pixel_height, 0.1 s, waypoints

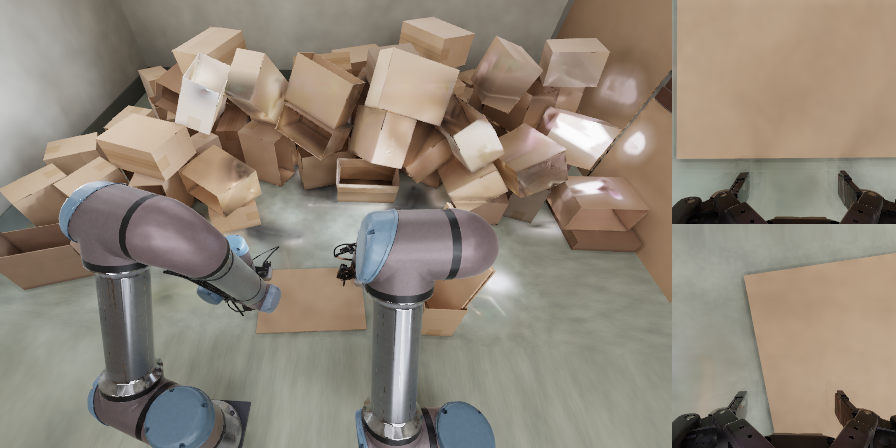R 75 1035 602, -10 100 0, -98 -10 17, 88. L -296 1057 567, 0 100 0, 3 0 -100, 88. Camera 1074, 0 75 66, 100 0 0

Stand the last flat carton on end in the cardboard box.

R355291025500501501500 L254298018500498500500
